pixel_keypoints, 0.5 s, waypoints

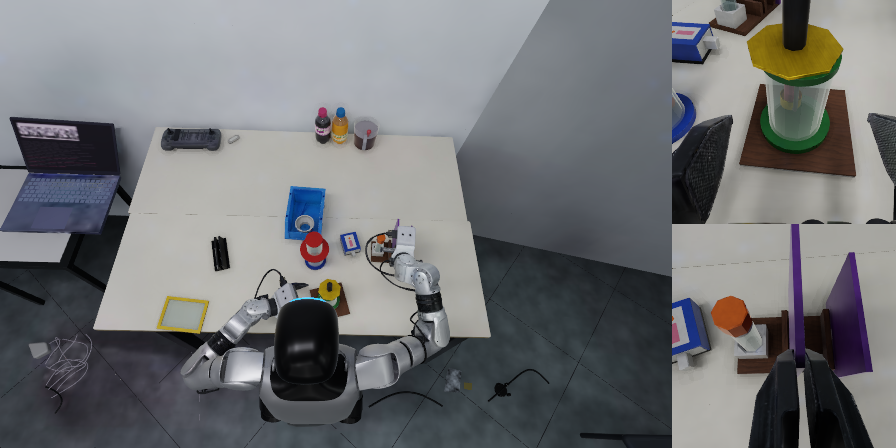R 185 70 1096, 3 -27 96, 100 9 0, 5. L -77 216 1068, 86 -12 49, 36 82 -44, 78. Camera 1129, 2 -48 -88

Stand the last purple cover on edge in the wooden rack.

R568559513560538512565538512 L435625500479636498467587502
